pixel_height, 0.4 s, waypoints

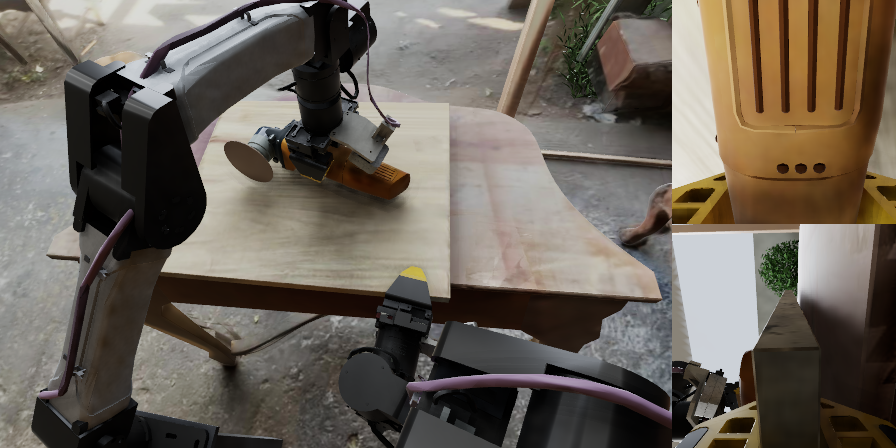R 60 533 203, 30 4 95, 1 100 -5, 17. L -58 501 392, -2 100 -3, -46 -3 -89, 51. Camera 568, -8 87 48, 100 9 0

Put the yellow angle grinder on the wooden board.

R419289009499501499495 L337155076500500498459
